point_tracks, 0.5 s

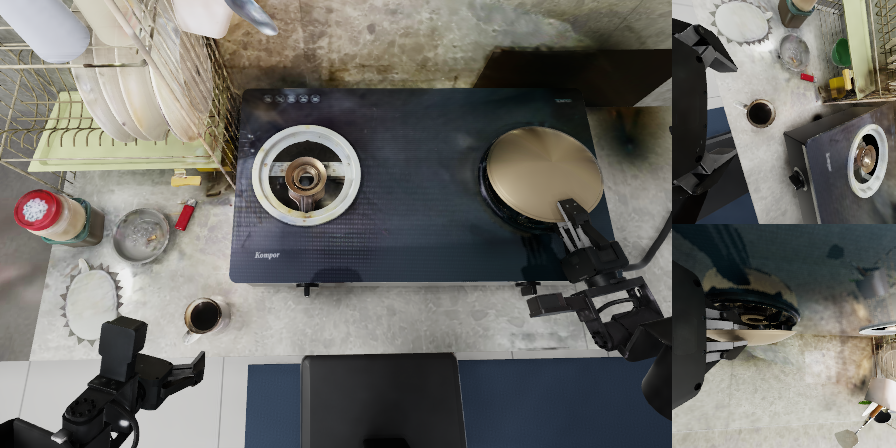R 403 -23 640, -22 -89 40, -4 -40 -92, 18. L -282 213 642, 12 -23 97, 97 23 -6, 107. Camera 826, 0 -28 -96
0: (599.1, 275.6, 0.593)
1: (559.1, 215.5, 0.658)
2: (570.7, 206.2, 0.623)
10: (131.1, 390.2, 0.526)
11: (210.1, 353.7, 0.638)
12: (142.5, 335.8, 0.646)

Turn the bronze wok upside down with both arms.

0: (597.9, 277.7, 0.597)
1: (557.1, 219.4, 0.666)
2: (567.5, 209.9, 0.634)
10: (131.1, 390.2, 0.526)
11: (210.2, 353.8, 0.638)
12: (142.6, 335.8, 0.646)
